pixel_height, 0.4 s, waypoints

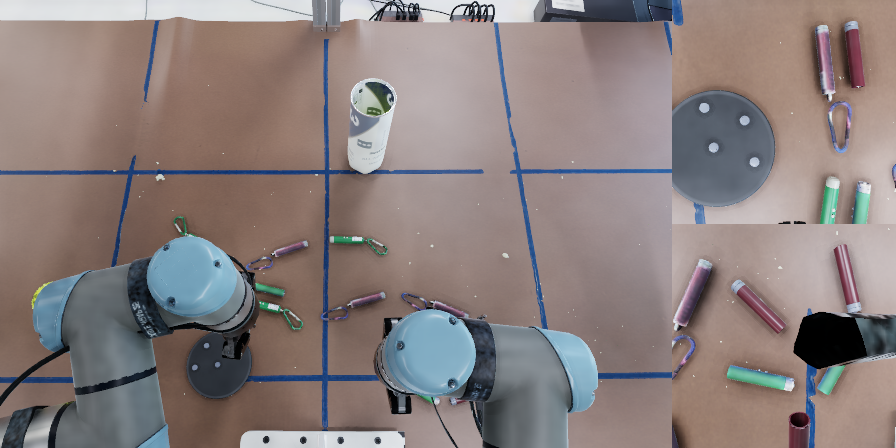R 90 717 32, 0 100 1, 4 1 -100, 12. L -139 723 102, 0 100 0, 10 0 99, 8. Camera 795, 1 94 35, 100 -1 0

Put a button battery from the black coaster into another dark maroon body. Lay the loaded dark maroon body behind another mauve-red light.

R391344091508438473488 L260303090500512500492
